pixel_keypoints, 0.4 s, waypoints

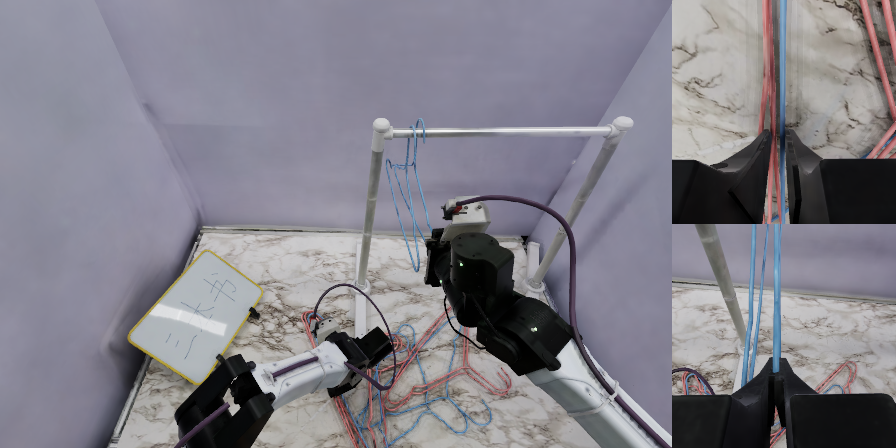R 182 49 648, -5 -53 85, 100 -6 3, 4. L -2 381 830, -22 35 91, 90 -29 33, 14. Camera 896, 1 -69 -72

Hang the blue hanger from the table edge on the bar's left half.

R615616521591543509600543509 L513739500507730498496737502
